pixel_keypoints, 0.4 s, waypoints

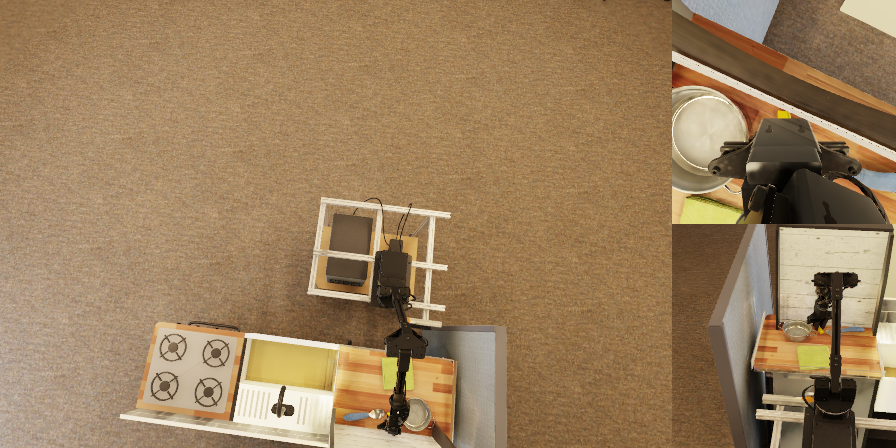R 180 641 1301, 7 48 88, -95 29 -8, 12. Camera 1438, 0 -25 -97

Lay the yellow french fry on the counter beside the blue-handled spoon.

R558793501563792501549799500
